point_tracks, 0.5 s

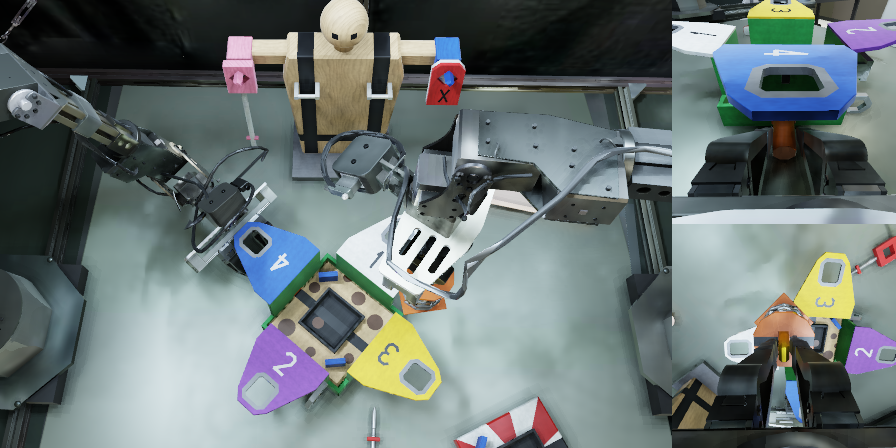R 99 49 623, -2 46 89, -59 71 -38, 9. L -80 72 826, 69 72 8, -67 67 -31, 21. Camera 808, 0 -40 -92
0: (451.9, 217.3, 0.516)
1: (436.8, 260.2, 0.629)
2: (422.3, 280.7, 0.618)
10: (218.2, 213.7, 0.817)
11: (268.4, 285.9, 0.820)
12: (288.7, 265.5, 0.832)

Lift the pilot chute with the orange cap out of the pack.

0: (500.6, 234.7, 0.558)
1: (474.9, 268.1, 0.672)
2: (471.7, 284.3, 0.664)
10: (218.1, 213.6, 0.816)
11: (273.6, 280.6, 0.823)
12: (283.6, 270.5, 0.829)
